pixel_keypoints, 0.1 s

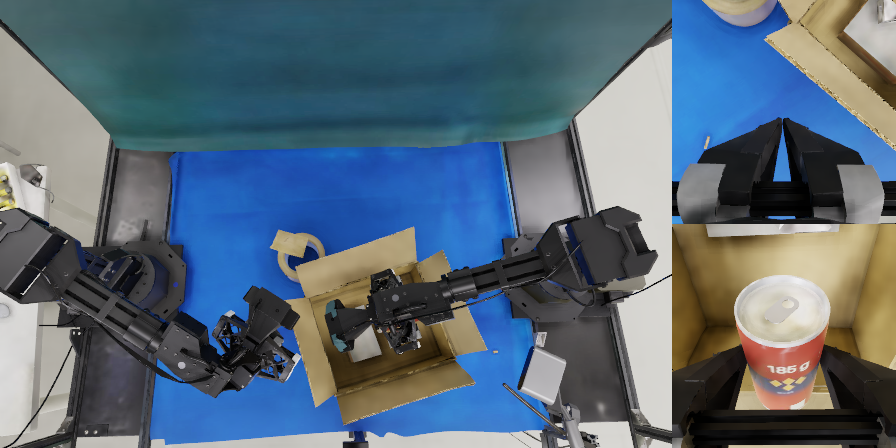R 128 181 861, 23 24 94, -29 -91 30, 51. L -120 203 803, 22 -8 97, 85 50 -15, 0. Camera 1006, 0 -27 -96

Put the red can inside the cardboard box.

R554641539565650542561628526 L414698510444665509435656509
